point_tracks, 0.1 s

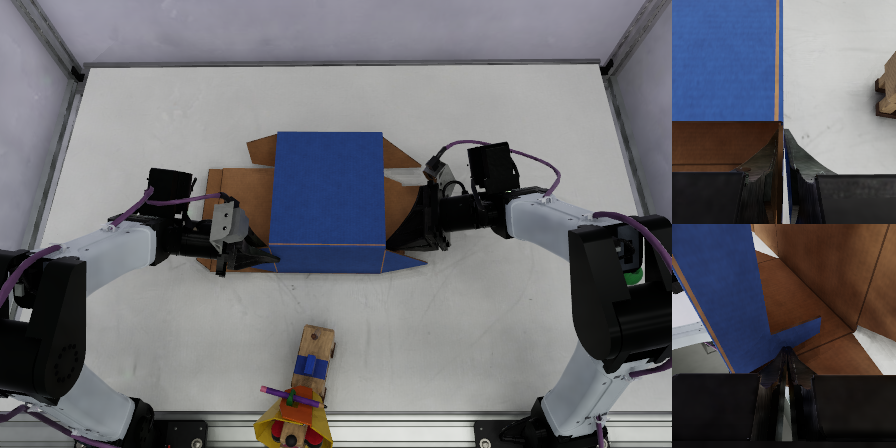R 92 29 852, -89 13 43, 44 43 79, 0. L -103 53 846, 97 12 21, -2 90 -43, 3. Camera 869, -1 -42 -91
0: (463.7, 232.9, 0.801)
1: (389.4, 239.0, 0.844)
2: (393.6, 243.8, 0.860)
10: (199.1, 247.8, 0.821)
11: (273.1, 262.3, 0.841)
12: (274.1, 249.6, 0.851)

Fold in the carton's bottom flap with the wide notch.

0: (451.9, 231.2, 0.809)
1: (379.5, 236.5, 0.856)
2: (384.2, 241.2, 0.872)
10: (199.1, 247.8, 0.821)
11: (273.2, 261.5, 0.841)
12: (274.1, 250.2, 0.850)
